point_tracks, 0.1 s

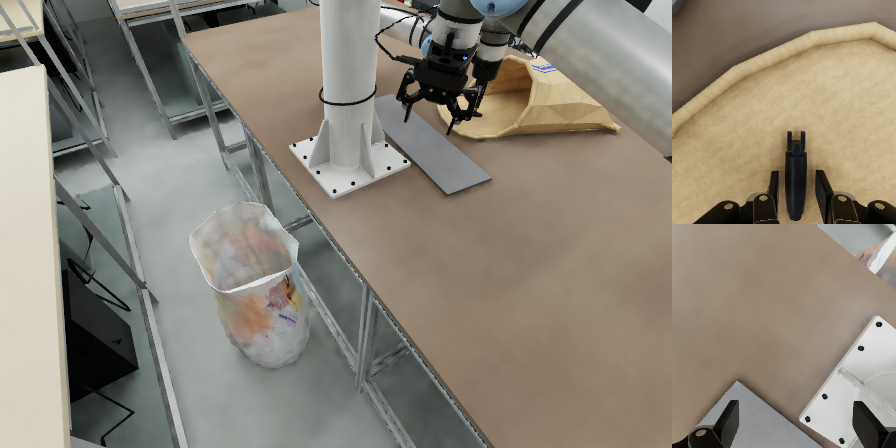R 192 -204 716, -7 63 77, -91 -36 21, 88. L 457 -380 1129, 2 66 75, 38 -70 61, 33. Camera 634, -2 -66 -75
0: (445.0, 71.9, 0.623)
1: (451.7, 135.1, 0.705)
2: (402.5, 119.9, 0.727)
10: (484.3, 74.4, 1.039)
11: (474.1, 106.3, 1.145)
12: (471.9, 114.1, 1.113)

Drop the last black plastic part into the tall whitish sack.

0: (444.9, 71.7, 0.623)
1: (451.7, 135.0, 0.705)
2: (402.4, 119.8, 0.727)
10: (483.3, 76.1, 1.042)
11: (472.5, 110.0, 1.139)
12: (471.6, 113.0, 1.127)
